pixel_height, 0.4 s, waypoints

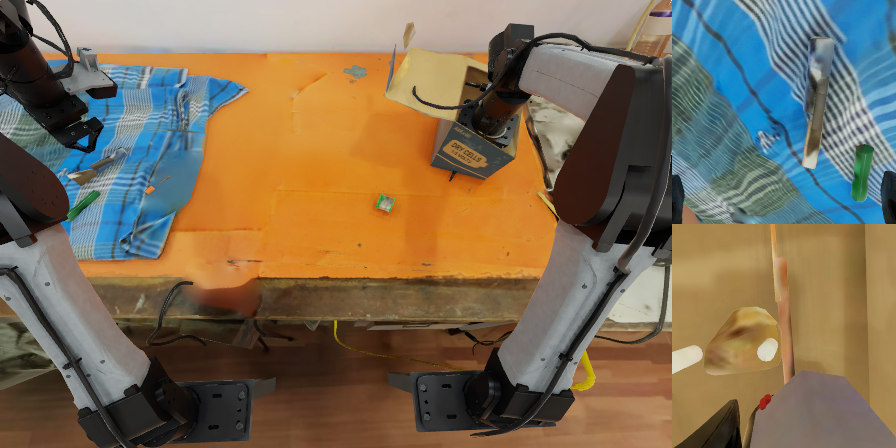R 296 527 433, 10 97 24, 92 0 -39, 44. L -475 443 388, -32 95 8, 74 30 -60, 98. Camera 567, 1 91 41, 100 -2 0

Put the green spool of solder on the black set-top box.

R502084200498450494499 L067127124500500500501
